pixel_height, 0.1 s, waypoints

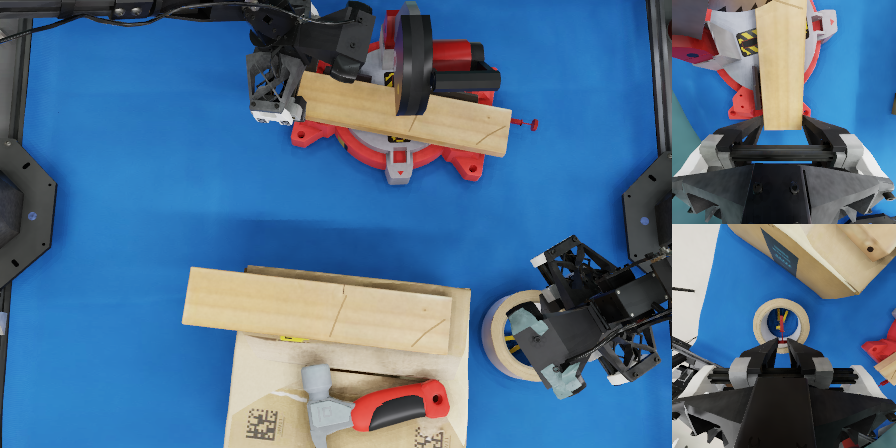R 261 696 47, -13 99 -9, -50 1 87, 13. L -36 726 345, 27 96 -6, -21 0 -98, 60. Camera 784, 1 97 23, 100 -1 0

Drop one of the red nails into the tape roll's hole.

R555323091500500502487 L305092058500499501485
